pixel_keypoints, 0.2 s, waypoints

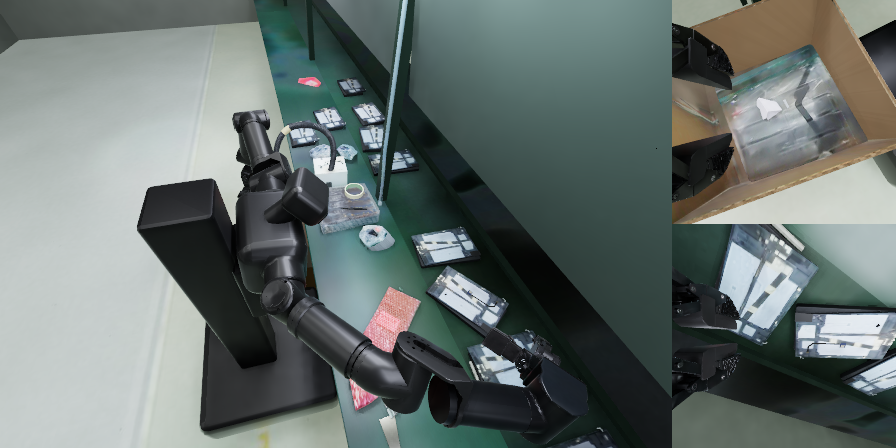R 544 351 842, 44 11 89, 48 -87 -13, 19. L -360 -81 1615, 24 69 68, -94 -3 35, 60. Camera 1019, -1 -66 -75

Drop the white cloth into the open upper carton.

R701706499689698500699678498 L421442480425468481437469480
